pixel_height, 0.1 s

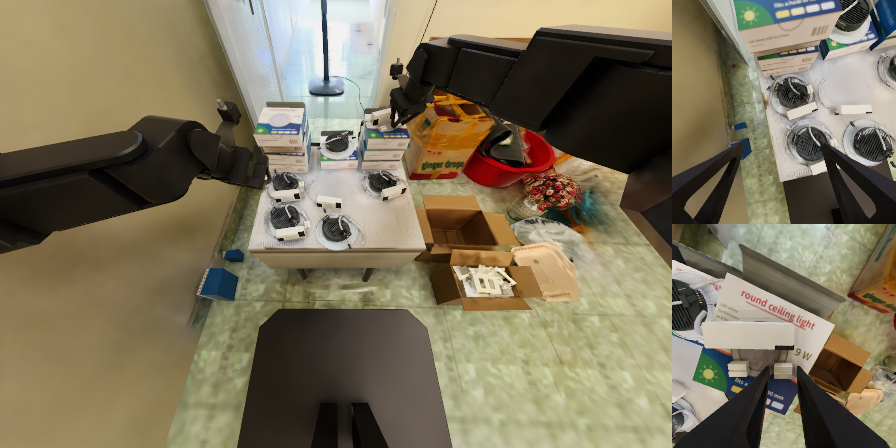R 189 334 550, -10 97 23, 91 0 42, 31. L -199 313 311, 10 87 49, 98 1 -21, 93. Base. Camera 463, 0 86 51, 100 0 0

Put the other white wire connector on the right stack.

R398124130498500499503 L248175150500500500502 B500500500
